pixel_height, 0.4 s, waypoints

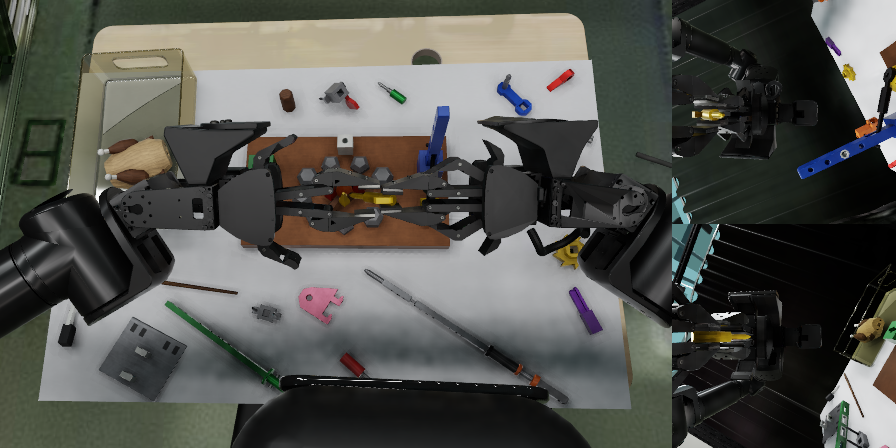R 24 556 192, -100 -5 -2, -1 45 -89, 10. L -5 556 192, 100 3 0, 1 -47 88, 22. Camera 821, -6 96 29, 100 6 0

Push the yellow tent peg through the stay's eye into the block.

R415200257491509492490 L358199265500500500501
